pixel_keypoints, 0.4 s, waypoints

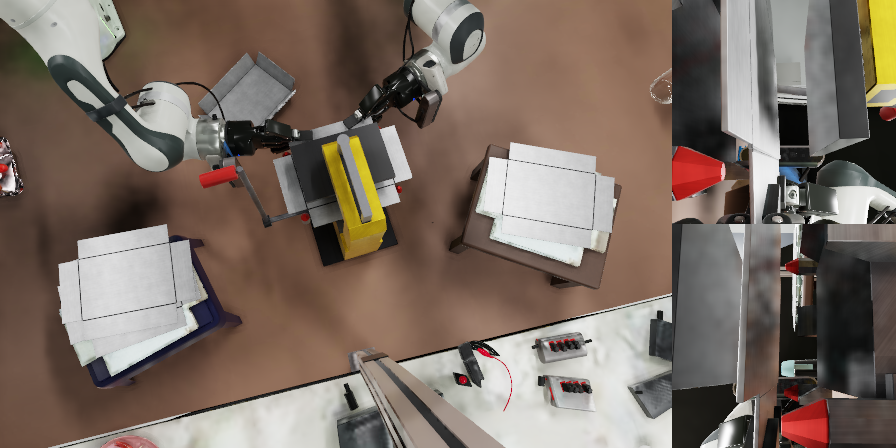R -62 -186 943, 100 -3 1, 0 22 98, 3. L 31 -216 950, -80 58 -13, -2 -24 -97, 3. Camera 1078, 0 -21 -98

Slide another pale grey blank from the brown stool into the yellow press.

R416379522471375525471379518 L556313522513355525513360519
